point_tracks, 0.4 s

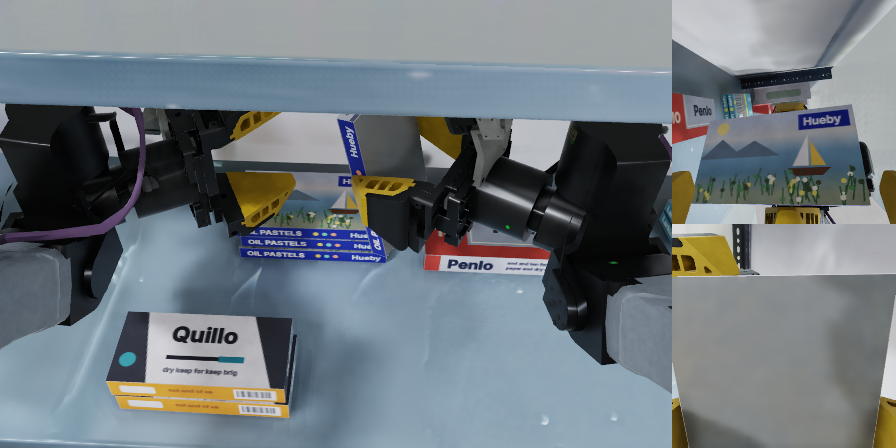R 47 -62 595, -84 -38 39, 54 -67 52, 84. L -49 -70 603, 92 -30 26, 2 -61 -79, 92. Camera 558, 0 -70 -72
0: (524.3, 203.2, 0.549)
1: (359.7, 190.5, 0.568)
2: (420.4, 115.8, 0.622)
10: (142.0, 182.4, 0.572)
11: (276.7, 94.0, 0.558)
12: (282.2, 185.9, 0.647)

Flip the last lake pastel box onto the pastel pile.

0: (527.5, 200.2, 0.541)
1: (373.7, 168.8, 0.570)
2: (411.9, 121.7, 0.601)
10: (142.0, 182.4, 0.572)
11: (276.6, 93.6, 0.558)
12: (282.2, 186.2, 0.647)
